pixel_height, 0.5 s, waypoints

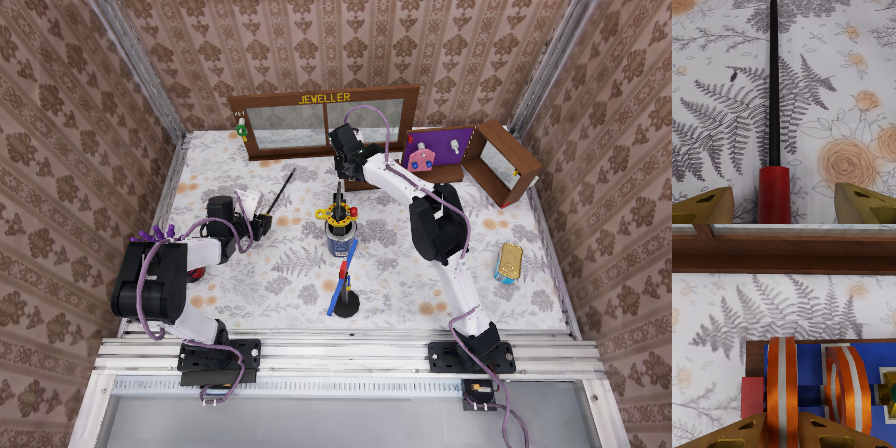R 12 845 691, -4 78 62, 100 -1 8, 12. L -254 886 553, 31 59 74, 92 -1 -39, 42. Camera 947, -3 86 50, 100 4 0

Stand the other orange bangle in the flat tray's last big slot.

R352171081499500501488 L260215061
